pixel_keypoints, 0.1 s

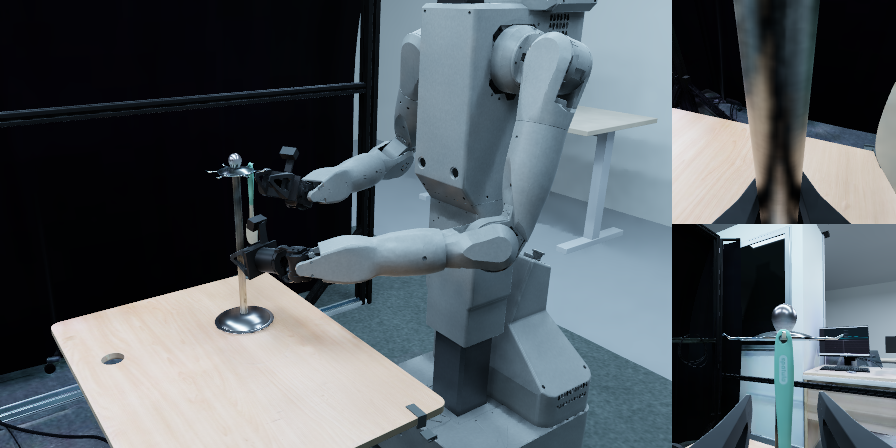R -177 -114 1581, -40 -17 -90, -89 -16 43, 40. L -240 79 1546, -78 -5 62, 61 -27 74, 18. Base. Camera 775, 0 -94 -34

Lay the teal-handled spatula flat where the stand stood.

R451450498440436497417431499 L436555502404546497397549506 B500500500
